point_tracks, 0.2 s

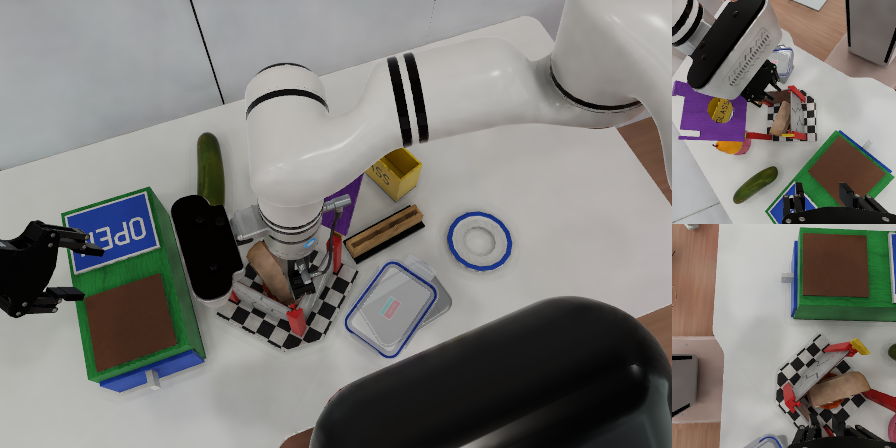R -54 64 644, -7 41 91, -37 -86 35, 21. L -265 48 529, 37 13 92, -42 91 3, 46. Camera 767, 0 -41 -91
0: (291.9, 239.1, 0.535)
1: (298.0, 290.9, 0.637)
2: (286.8, 261.3, 0.652)
10: (-47.5, 263.6, 0.419)
11: (62.9, 300.2, 0.530)
12: (88.7, 241.9, 0.528)

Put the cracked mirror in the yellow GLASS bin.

0: (284.8, 244.0, 0.532)
1: (285.1, 295.2, 0.634)
2: (281.8, 262.3, 0.650)
10: (-47.2, 263.8, 0.419)
11: (63.2, 300.4, 0.530)
12: (89.0, 242.0, 0.528)
